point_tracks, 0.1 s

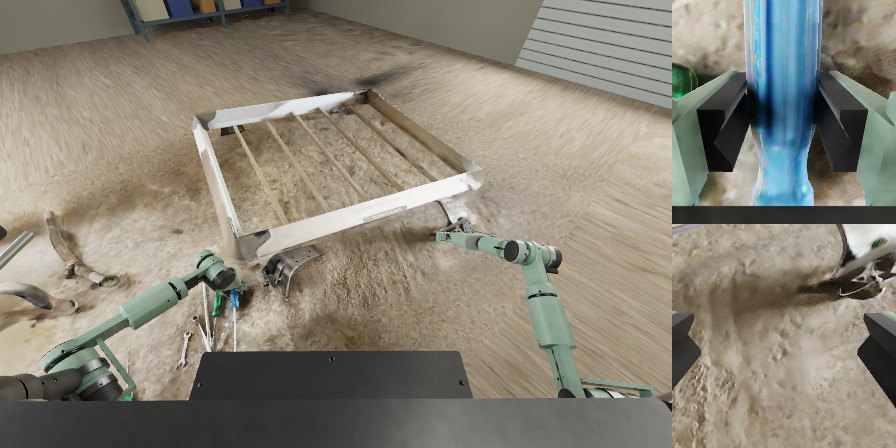R 411 41 972, -3 -7 100, 100 5 4, 75. L -380 255 1018, -8 48 87, 96 -19 20, 31. Base. Camera 957, 1 -67 -74
0: (468.6, 239.9, 0.853)
1: (438.1, 234.8, 0.971)
2: (464.4, 236.1, 0.974)
10: (225.4, 282.7, 0.913)
11: (241.2, 290.6, 1.023)
12: (227.0, 293.9, 1.013)
base: (0.000, 0.000, 0.000)

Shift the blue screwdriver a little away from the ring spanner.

0: (468.7, 239.9, 0.853)
1: (438.1, 234.8, 0.970)
2: (464.4, 236.0, 0.974)
10: (226.1, 283.8, 0.918)
11: (243.6, 290.9, 1.029)
12: (225.8, 294.9, 1.017)
